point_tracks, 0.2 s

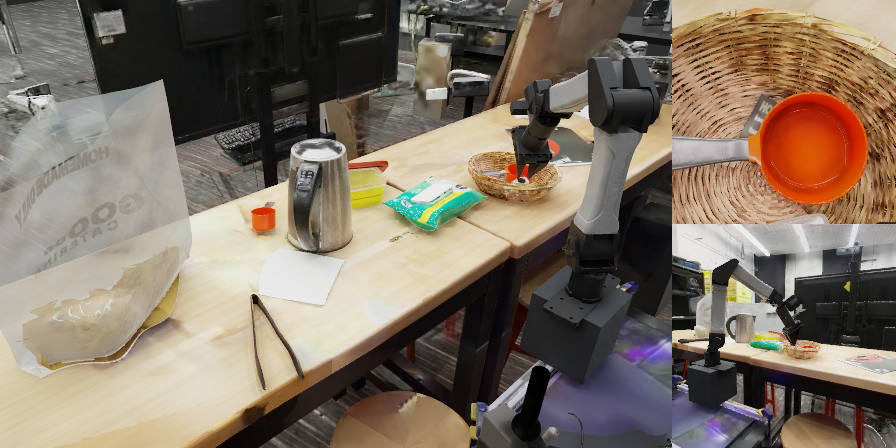R 476 -123 1370, 0 41 91, 100 0 0, 22. Camera 679, 0 -85 -52
0: (539.9, 150.3, 1.260)
1: (515.3, 175.5, 1.370)
2: (531.9, 175.5, 1.370)

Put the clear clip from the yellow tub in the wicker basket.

0: (540.6, 149.8, 1.258)
1: (517.1, 174.9, 1.368)
2: (531.4, 174.9, 1.368)
